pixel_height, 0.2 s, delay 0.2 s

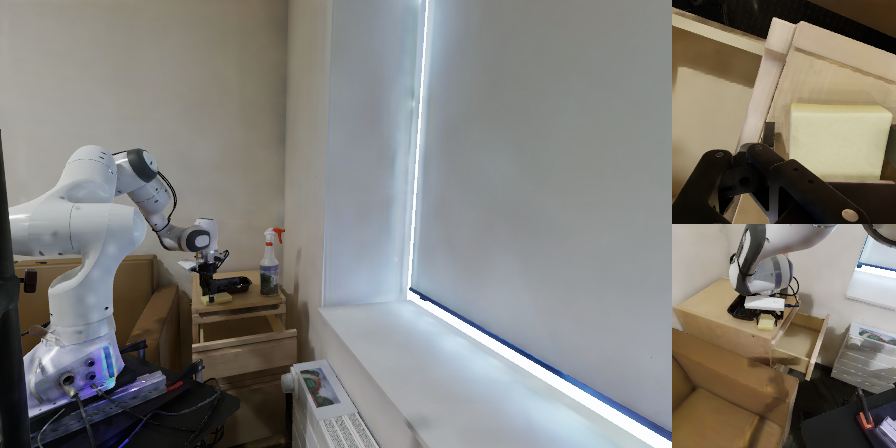R -529 519 1372, 1 100 -1, -63 1 78, 79. Camera 534, 0 13 99, 100 -3 0

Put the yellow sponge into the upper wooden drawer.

R209301007501500501441
